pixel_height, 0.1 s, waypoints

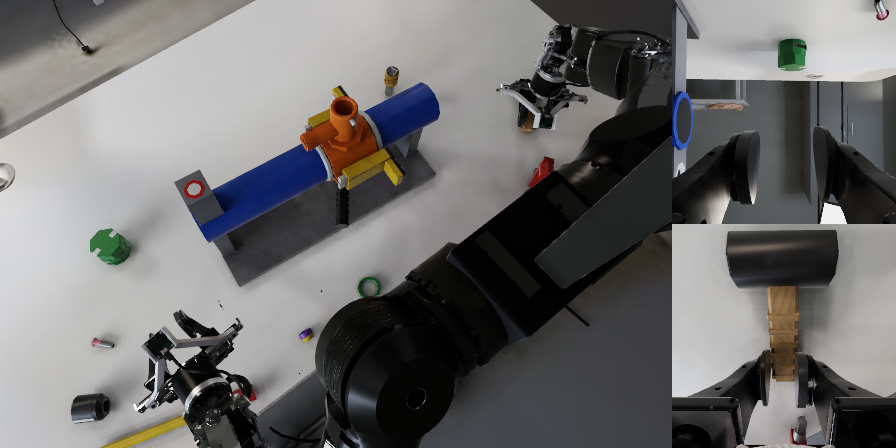R 399 837 561, -3 98 -20, 99 0 -17, 22. L -240 686 113, -60 42 68, -75 0 -67, 38. Camera 852, 0 93 37, 100 0 0

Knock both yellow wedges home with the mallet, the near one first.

R533117032501502501483 L168329167499500502501
